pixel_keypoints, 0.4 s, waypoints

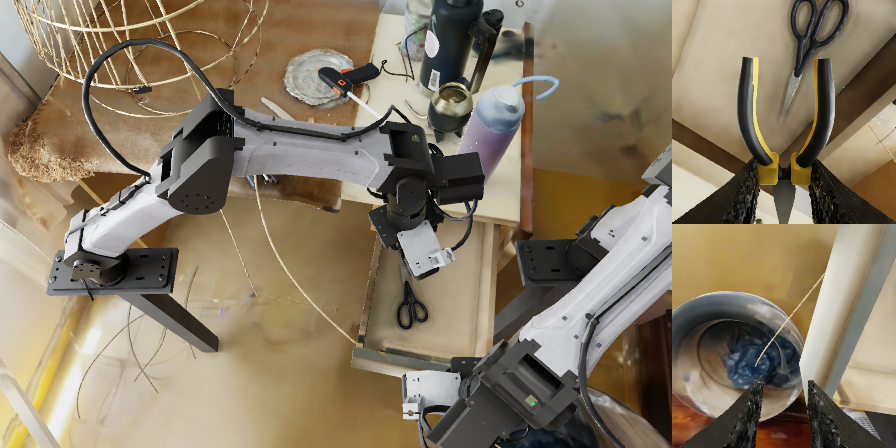R 184 262 670, -2 44 90, 2 -90 44, 33. L 119 24 788, 13 42 90, -91 41 -6, 34. Camera 748, -2 -44 -90

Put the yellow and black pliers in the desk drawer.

R650756500626799499623737502 L589511566588553559598546553
